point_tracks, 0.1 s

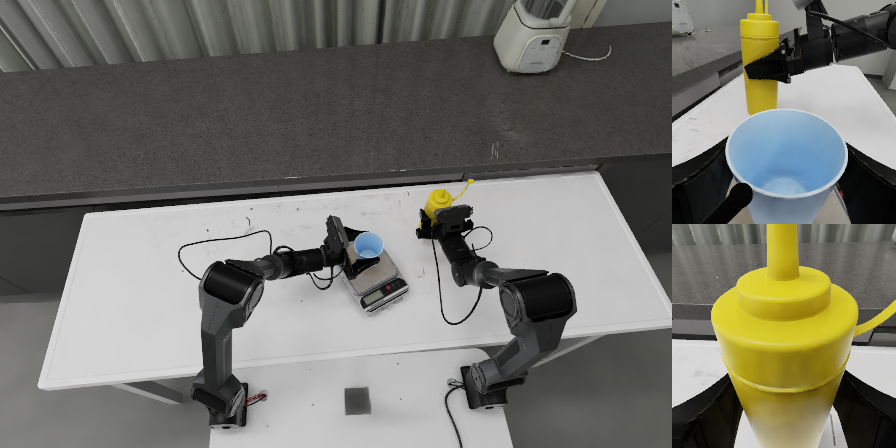R 263 -34 1048, -17 -65 74, 98 -17 8, 62. L 85 61 1004, 94 -15 31, 29 81 -50, 72. Camera 1018, -1 -51 -86
0: (452.4, 241.9, 0.959)
1: (419.9, 213.9, 1.044)
2: (449.3, 208.9, 1.051)
10: (324.9, 255.8, 0.967)
11: (375.5, 263.2, 0.981)
12: (363.4, 232.8, 1.027)

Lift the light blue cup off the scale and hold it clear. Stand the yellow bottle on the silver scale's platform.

0: (454.1, 239.6, 0.947)
1: (422.5, 211.1, 1.032)
2: (449.3, 206.5, 1.039)
10: (324.9, 255.0, 0.964)
11: (375.0, 261.2, 0.981)
12: (364.1, 233.3, 1.022)
